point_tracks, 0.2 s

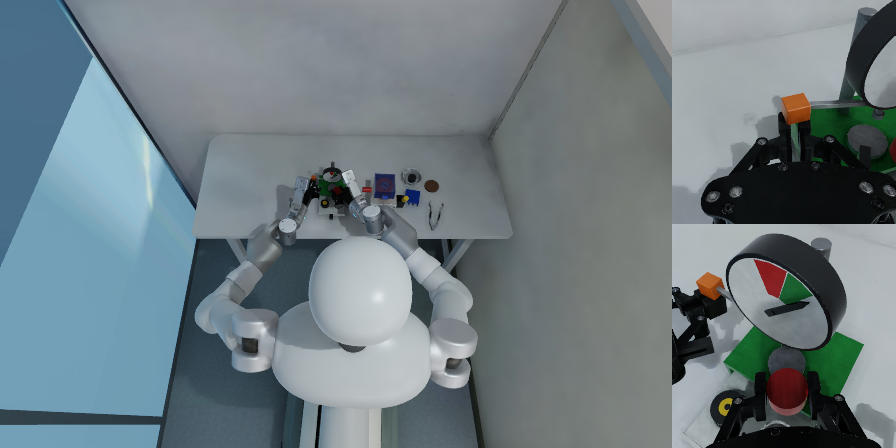R 7 -125 1450, -46 -45 77, 86 -45 24, 31. L -88 -162 1451, 30 -75 59, 95 27 -14, 5. Camera 1303, 0 -47 -89
0: (353.4, 204.0, 1.358)
1: (332.1, 193.9, 1.444)
2: (343.6, 188.1, 1.456)
10: (301.9, 204.1, 1.380)
11: (316.1, 182.2, 1.449)
12: (309.9, 180.5, 1.453)

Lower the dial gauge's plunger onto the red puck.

0: (352.3, 202.7, 1.362)
1: (332.4, 192.0, 1.449)
2: (341.4, 187.5, 1.459)
10: (302.0, 204.2, 1.381)
11: (316.0, 182.2, 1.450)
12: (310.0, 180.6, 1.453)
